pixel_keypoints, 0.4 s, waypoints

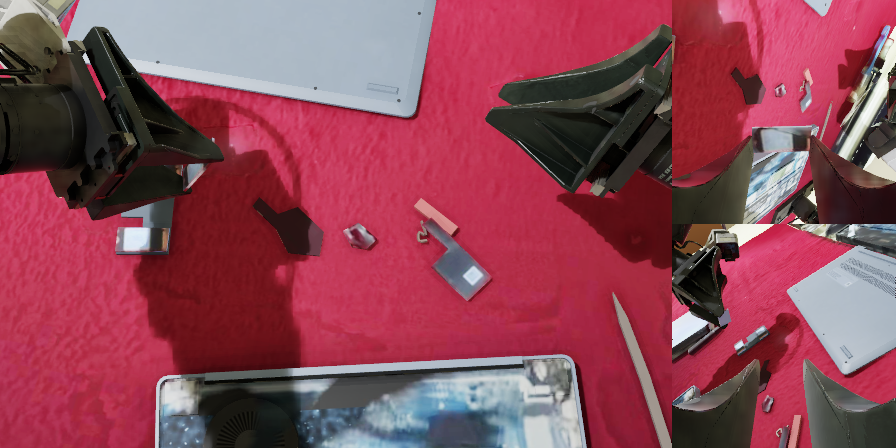R 127 -87 636, -86 -51 7, 41 -58 71, 32. L -109 -45 656, 65 -12 75, 61 -51 -61, 41. Camera 702, -2 -35 -94

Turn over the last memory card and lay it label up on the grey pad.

R829442497674333496693282497 L202422480341386525289418500
